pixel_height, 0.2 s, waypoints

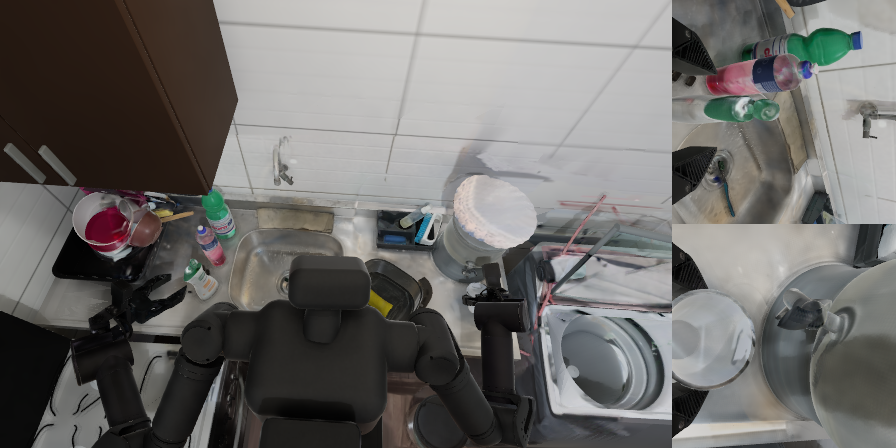R 521 1237 458, 9 89 45, 99 -13 6, 70. L -481 1108 449, 50 47 73, 83 0 -56, 66. Camera 1452, 2 85 52, 100 -2 0

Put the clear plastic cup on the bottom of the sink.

R476298226500500500459 L178283344500500500501
